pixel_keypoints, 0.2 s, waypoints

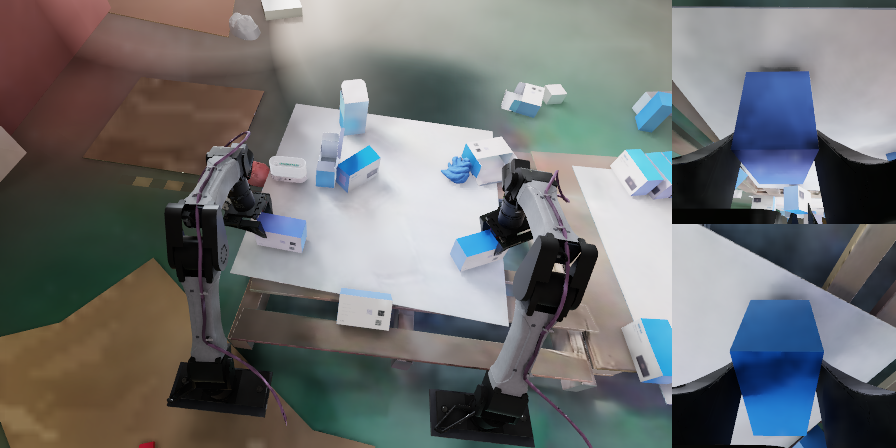R 429 50 989, 23 53 82, 29 77 -57, 61. L -199 5 1010, 8 60 80, 20 -79 58, 62. Camera 1025, 2 -55 -84

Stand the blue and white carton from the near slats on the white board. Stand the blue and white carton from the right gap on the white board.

R656492498641512496653541508 L422462494437491490429519500
